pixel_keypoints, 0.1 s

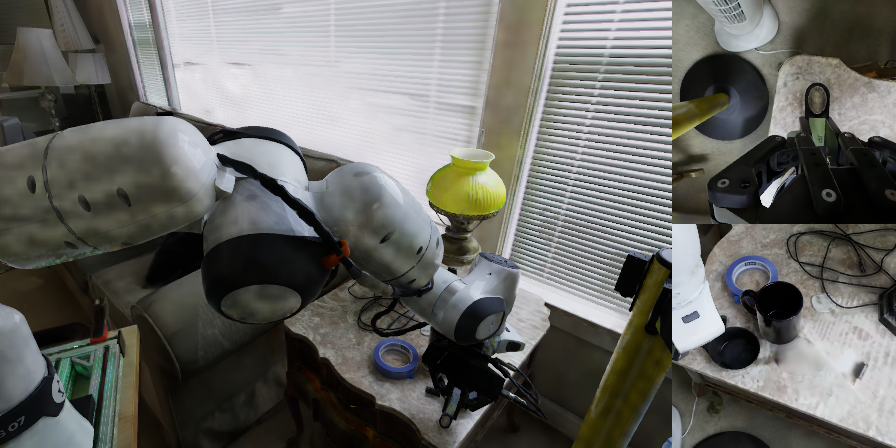R 237 379 775, -12 93 36, -79 -31 53, 19. Camera 717, 0 -89 -45

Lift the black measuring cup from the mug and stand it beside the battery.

R629707502630790495602764510
